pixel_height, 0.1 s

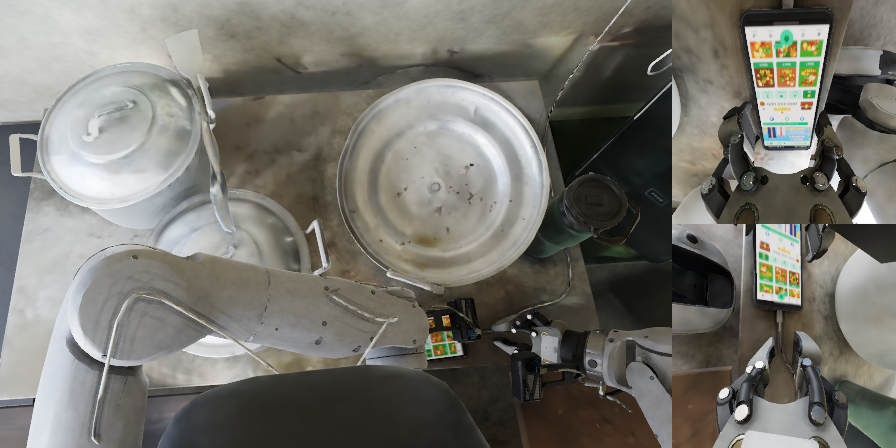R 286 804 69, -70 67 25, -10 -44 89, 24. L 131 826 58, 24 97 3, 12 0 -99, 82. Camera 837, 0 95 32, 100 0 0

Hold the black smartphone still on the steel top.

R498333033500500500501 L409340011500500500459
